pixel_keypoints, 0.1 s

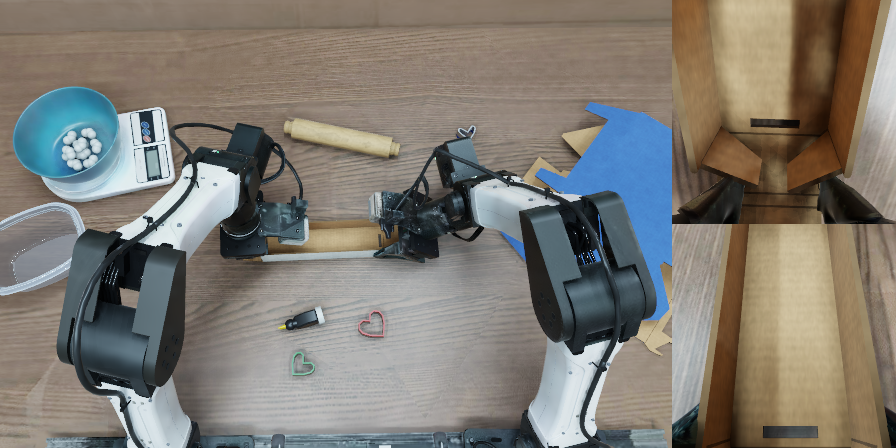R 72 23 937, -73 30 61, -6 -92 39, 55. L -140 31 920, -1 38 93, 9 92 -37, 33. Camera 900, -1 -36 -93

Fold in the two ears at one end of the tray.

R605487499545550500541490497 L407480499419543501418504498
